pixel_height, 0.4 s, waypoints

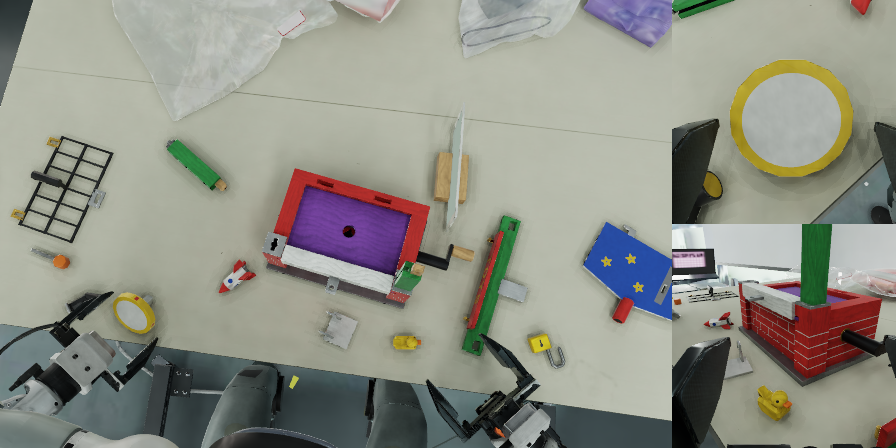R 152 741 8, -64 -13 76, 77 -2 64, 82. L -282 808 66, 53 47 71, 67 28 -69, 82. Camera 837, 0 97 24, 100 0 0

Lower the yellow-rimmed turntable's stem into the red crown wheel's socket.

R460364097500500500501 L130319028501500499460
